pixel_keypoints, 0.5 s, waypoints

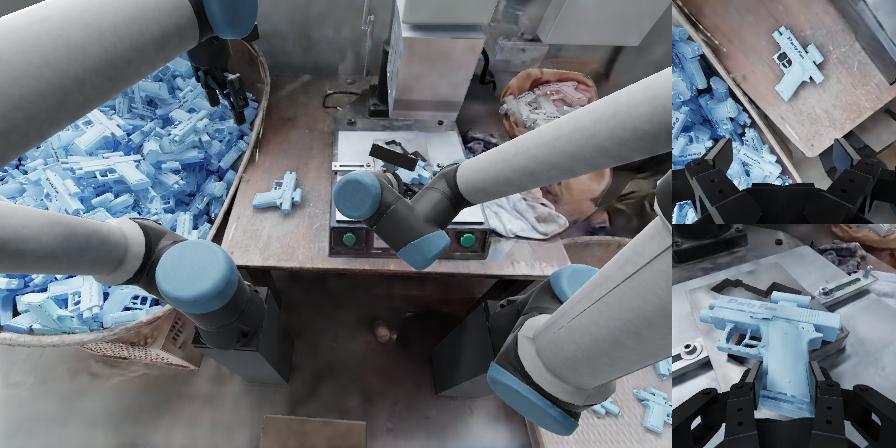R 150 -95 733, 41 -18 89, 86 41 -32, 38. L -224 -231 627, -2 59 80, 72 57 -40, 85. Camera 1169, 0 -58 -82

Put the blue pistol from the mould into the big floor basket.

R549435474559431470567435485
